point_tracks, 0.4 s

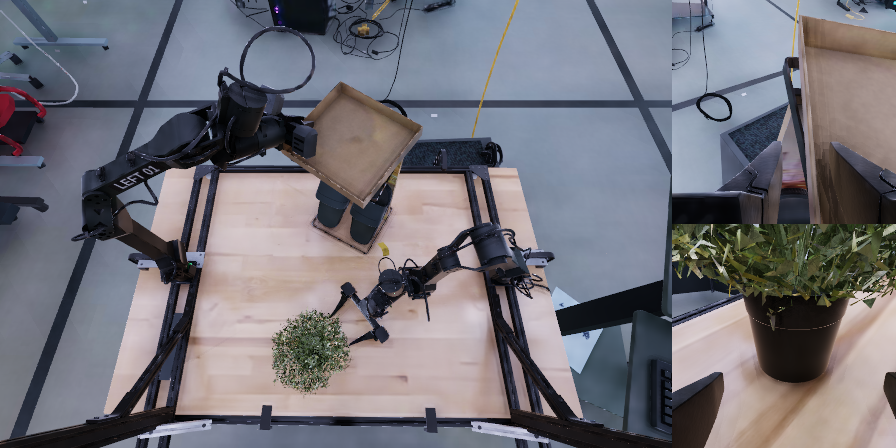R 18 276 839, -79 62 -2, -59 -74 33, 79. L -63 -209 658, 64 -41 65, 76 47 -44, 22. Camera 931, -1 -41 -91
0: (378.8, 300.6, 0.841)
1: (354.4, 345.3, 0.823)
2: (331.9, 313.3, 0.856)
10: (259.2, 136.0, 0.579)
11: (312.9, 126.1, 0.649)
12: (298.3, 119.3, 0.667)

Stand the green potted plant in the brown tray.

0: (372.0, 306.7, 0.848)
1: (347.4, 351.7, 0.822)
2: (325.0, 319.4, 0.854)
10: (254.5, 133.0, 0.565)
11: (309.9, 123.3, 0.634)
12: (295.0, 116.4, 0.653)
